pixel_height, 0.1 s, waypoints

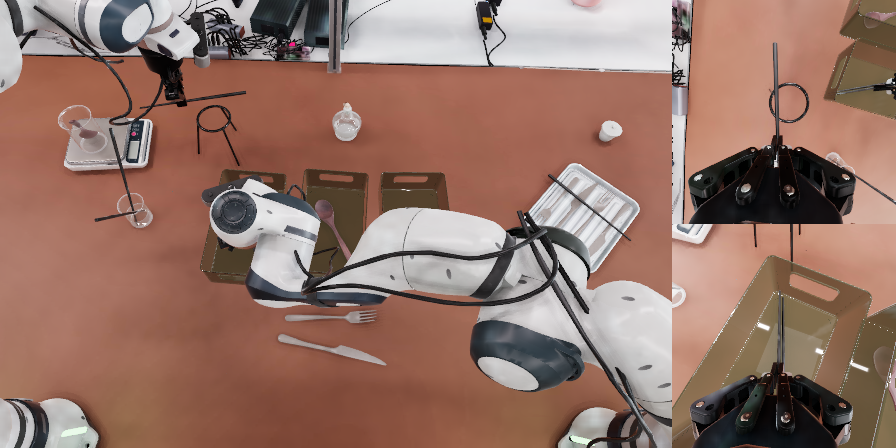R -178 937 430, -10 94 32, 94 -2 35, 6. L -335 787 702, 0 100 0, 21 0 -98, 5. Camera 961, 2 89 45, 100 -2 0

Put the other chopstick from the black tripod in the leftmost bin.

R247239024500499502495 L181101174500500500495
